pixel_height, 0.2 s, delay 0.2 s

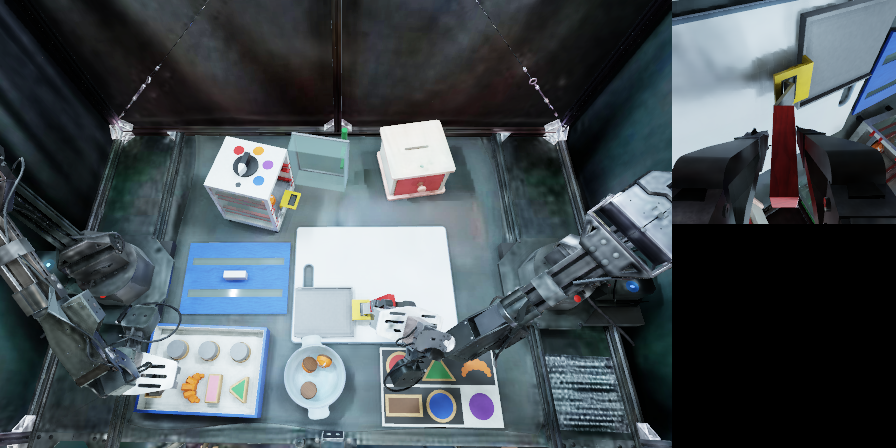R 83 805 192, -45 75 48, -86 -51 -1, 15. L -355 799 41, -1 100 1, -100 -1 4, 25. Camera 878, -1 91 42, 100 1 0

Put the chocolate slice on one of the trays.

R378302080500503476485 L154385082499500500489
